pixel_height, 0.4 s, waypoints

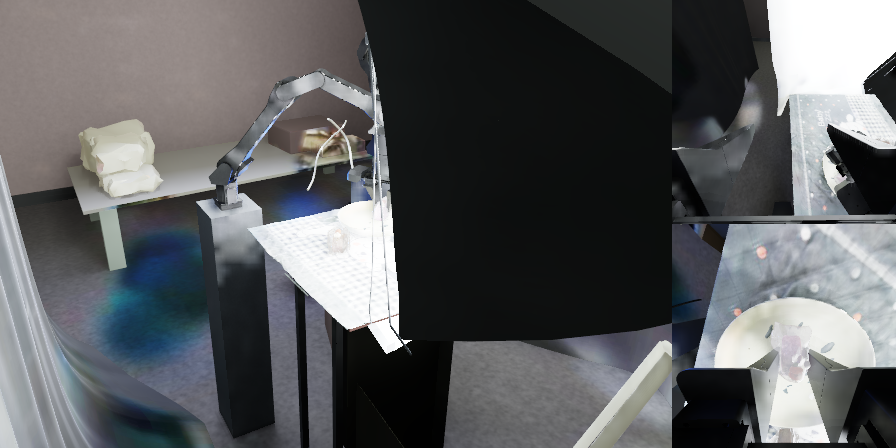R 117 535 1318, -3 100 1, 86 3 -52, 24. L 312 275 1359, 37 61 -70, -88 -2 -48, 86. Camera 570, 0 40 92, 100 0 0

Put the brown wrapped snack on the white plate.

R383205042500500500534 L466101295500500500500
